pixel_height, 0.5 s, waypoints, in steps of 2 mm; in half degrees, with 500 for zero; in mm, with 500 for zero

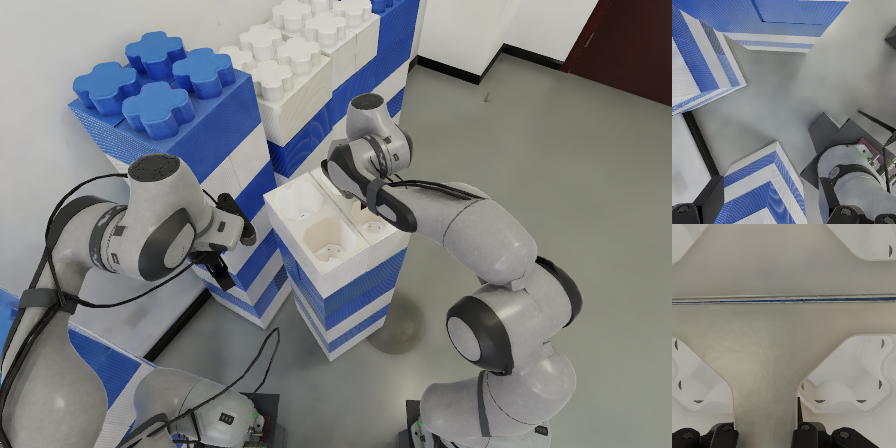R 61 833 627, 0 100 1, -55 -1 83, 28. L -262 725 348, 0 100 0, 59 0 -81, 70. Camera 1752, -1 83 55, 100 1 0

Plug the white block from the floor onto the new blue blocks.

R362189490499499501541 L221274514500500500499
